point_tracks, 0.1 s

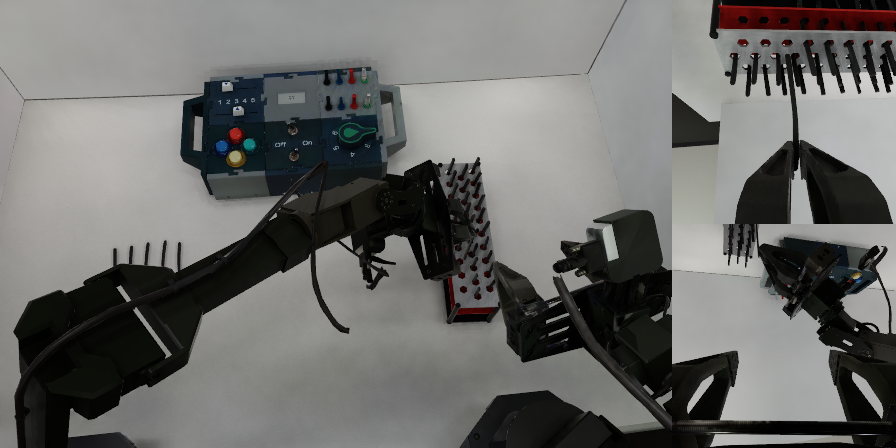R 200 39 582, -28 -44 85, -95 27 -18, 71. L 181 11 796, 69 20 70, -10 -93 37, 3. Camera 931, -2 -43 -90
0: (619.4, 335.1, 0.480)
1: (575.2, 250.2, 0.590)
2: (494.5, 276.1, 0.574)
10: (416.7, 213.1, 0.712)
11: (466.8, 224.2, 0.800)
12: (469.8, 239.8, 0.792)

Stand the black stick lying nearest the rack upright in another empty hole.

0: (619.6, 335.3, 0.480)
1: (575.3, 250.3, 0.590)
2: (494.6, 276.2, 0.574)
10: (414.8, 216.0, 0.717)
11: (464.1, 228.4, 0.805)
12: (466.7, 241.9, 0.798)
